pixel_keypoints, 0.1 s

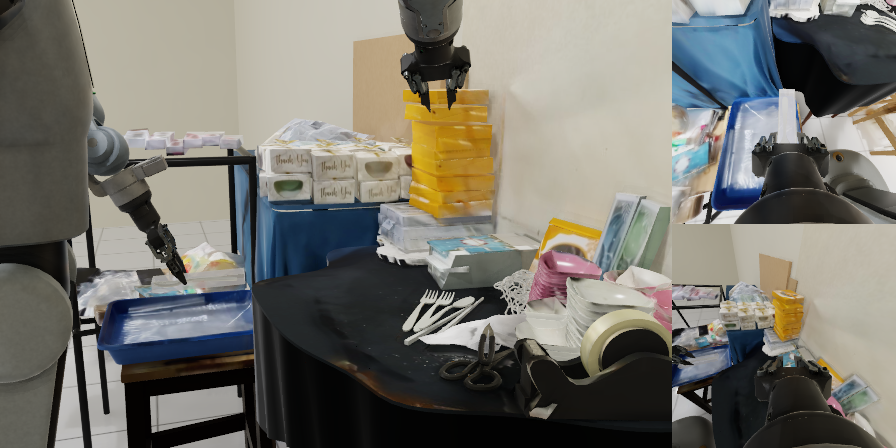R 154 -177 919, 20 39 90, 98 -8 -18, 25. L -314 108 1264, 45 85 29, 20 22 -96, 46. Camera 379, 0 -97 -24

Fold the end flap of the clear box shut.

R594258505584328509616324506 L314527512343606520342593511
